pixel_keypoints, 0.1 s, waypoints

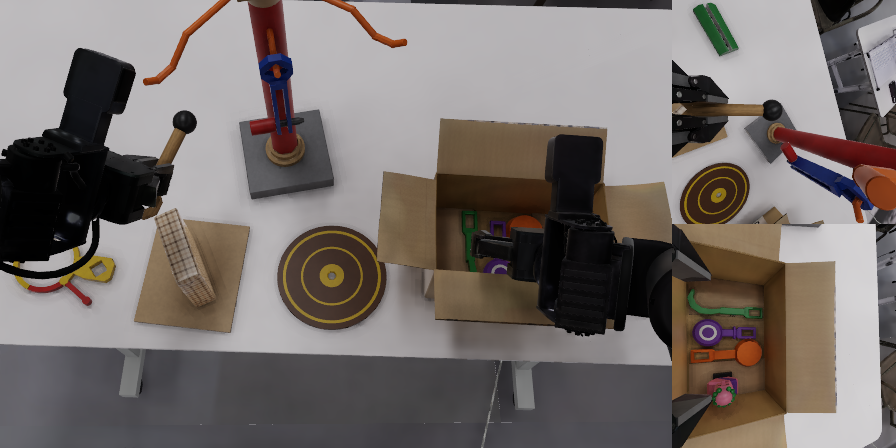R 233 23 799, 4 -11 99, 100 6 -3, 107. L -205 -58 739, 24 -17 95, 91 37 -16, 14. Camera 861, 0 -40 -91

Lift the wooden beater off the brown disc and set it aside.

R718552501639523501739533500 L249419537318409533304400530
